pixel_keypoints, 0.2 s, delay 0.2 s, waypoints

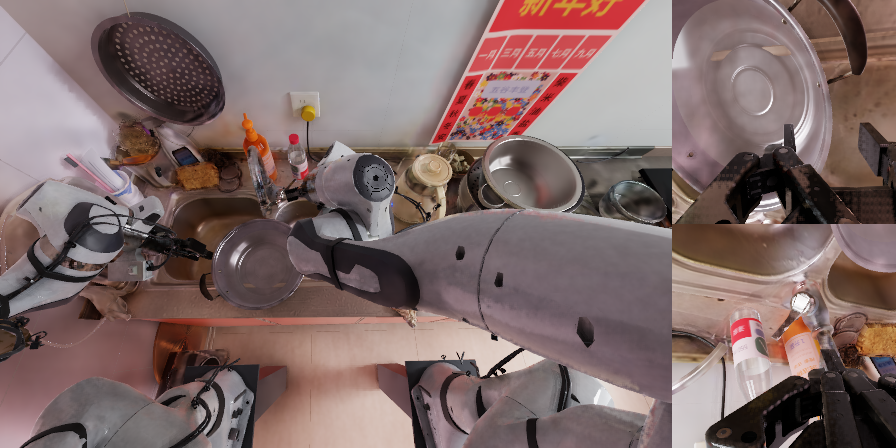R -91 -87 673, -43 -6 90, -86 32 -39, 0. L -373 89 714, 42 40 82, -91 12 41, 51. Camera 825, 2 -42 -91

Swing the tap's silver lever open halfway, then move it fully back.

R471426609462429593453432591 L325525500360549497375546502
